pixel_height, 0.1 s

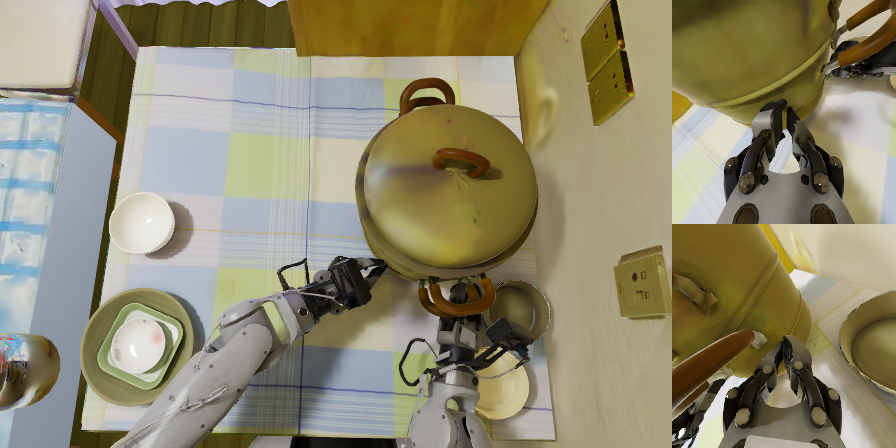R 207 767 103, 21 12 97, 74 63 -24, 0. L 56 747 132, 84 23 49, 43 27 -86, 0. Camera 853, -2 96 27, 100 3 0

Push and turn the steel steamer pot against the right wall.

R464277087500501499500 L383261105502498501500
